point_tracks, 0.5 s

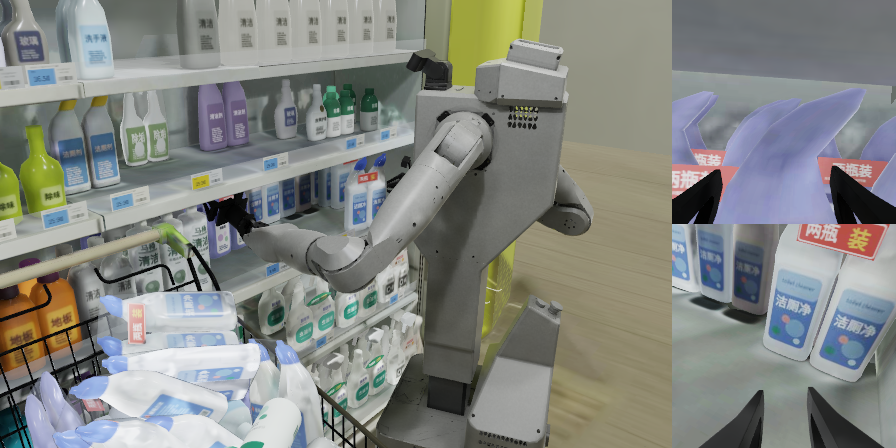R 183 -136 2133, -92 4 40, 33 -49 81, 27. L -360 -85 1733, -71 -58 40, 65 -32 69, 67. Camera 1031, 0 -94 -34
0: (419.1, 184.1, 2.086)
1: (385.1, 189.3, 2.115)
2: (388.4, 183.6, 2.152)
10: (239.4, 218.7, 1.685)
11: (224.7, 191.0, 1.763)
12: (201.0, 199.5, 1.703)

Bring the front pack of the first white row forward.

0: (419.1, 184.2, 2.086)
1: (385.1, 189.4, 2.114)
2: (388.4, 183.7, 2.152)
10: (239.8, 221.7, 1.688)
11: (227.7, 193.5, 1.775)
12: (198.4, 203.9, 1.700)
